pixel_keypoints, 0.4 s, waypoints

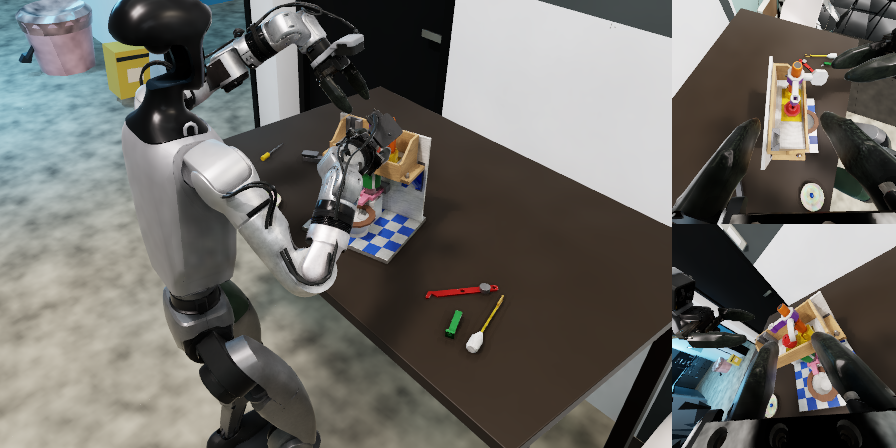R 71 -146 1088, 39 -33 86, 72 69 -6, 37. L 39 -244 1176, 60 79 12, -49 48 -72, 65. Camera 783, 0 -80 -60

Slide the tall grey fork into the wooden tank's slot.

R515403500528366500549394500 L441260551473334546486319558
